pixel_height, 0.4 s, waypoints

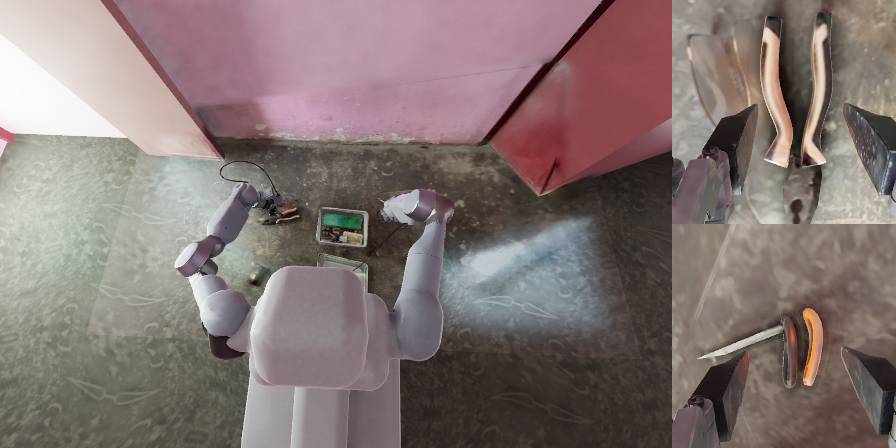R 289 1358 517, 17 92 35, 55 20 -81, 60. L -280 1338 497, 33 94 11, 29 1 -96, 52. Camera 1433, -1 95 30, 100 1 0

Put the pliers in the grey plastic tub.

R394209075500500500501 L280213068499500501521
